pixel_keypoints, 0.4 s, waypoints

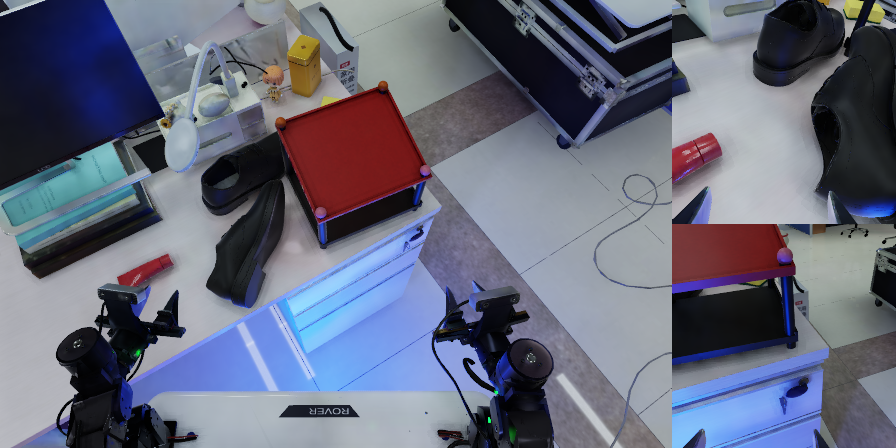R 227 120 790, -24 -73 64, 97 -17 17, 48. L -327 134 823, 21 -65 73, 98 9 -20, 57. Camera 908, -1 -46 -89

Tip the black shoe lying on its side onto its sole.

R645671460583599449612575458 L281662504347605501320595519
